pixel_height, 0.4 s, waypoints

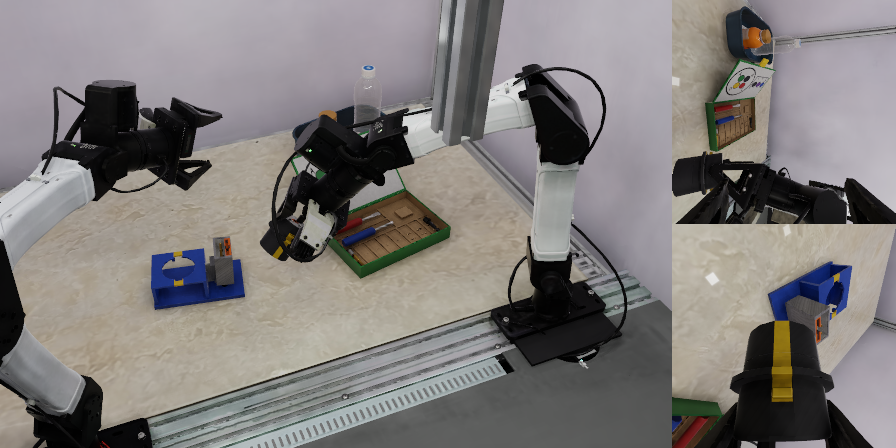R -79 755 902, -61 77 18, -78 -63 4, 56. L -204 593 914, 63 33 70, 27 -94 20, 79. Camera 909, 0 64 77, 100 1 0

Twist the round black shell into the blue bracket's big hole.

R280191210482509541459 L209140316500500500501
